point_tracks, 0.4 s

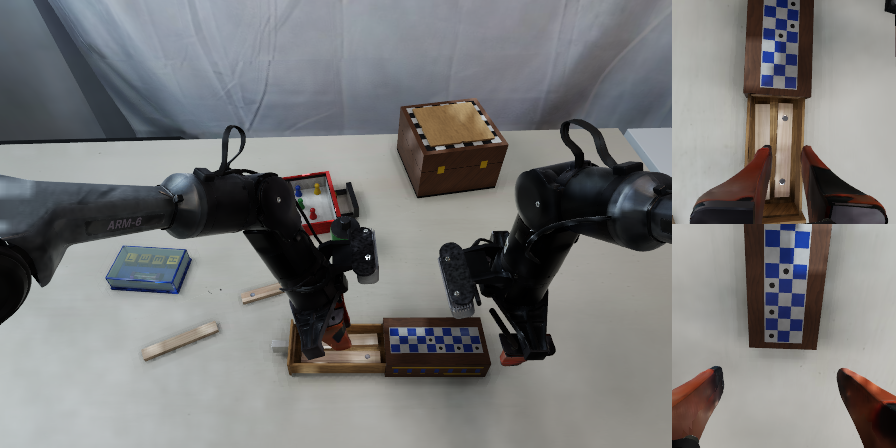R 207 122 566, 3 68 74, 0 -74 68, 91. L 6 138 580, 40 73 56, -2 61 -79, 23. Camera 592, -3 -68 -73
0: (526.8, 261.8, 0.477)
1: (511.1, 361.3, 0.528)
2: (489.2, 283.9, 0.603)
10: (299.9, 268.2, 0.513)
11: (340.5, 344.2, 0.563)
12: (340.8, 317.7, 0.597)

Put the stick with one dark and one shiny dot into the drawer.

0: (526.9, 261.7, 0.477)
1: (511.2, 361.5, 0.528)
2: (489.2, 283.5, 0.603)
10: (279.5, 232.6, 0.524)
11: (311.0, 308.0, 0.585)
12: (308.3, 284.3, 0.617)
